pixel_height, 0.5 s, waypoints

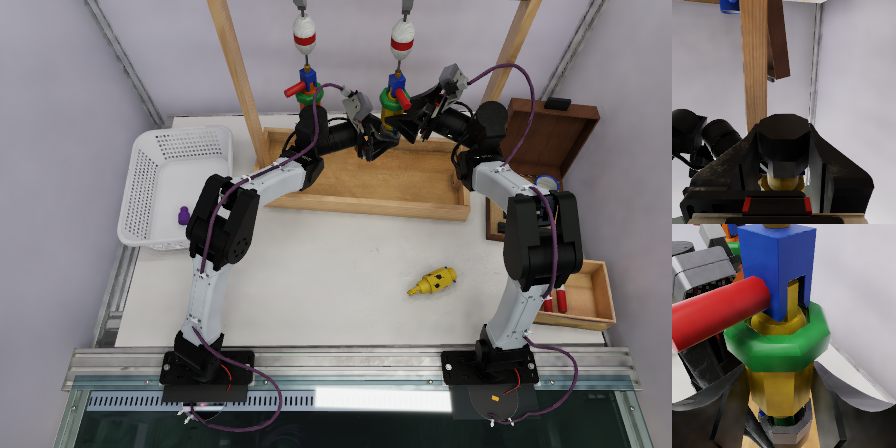R 110 653 651, -88 -18 43, 44 0 90, 44. L 107 727 655, 96 -5 29, -29 -1 96, 46. Camera 948, -2 87 50, 100 2 0

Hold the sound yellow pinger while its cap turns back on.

R395112292498500500485 L390128243503500498486
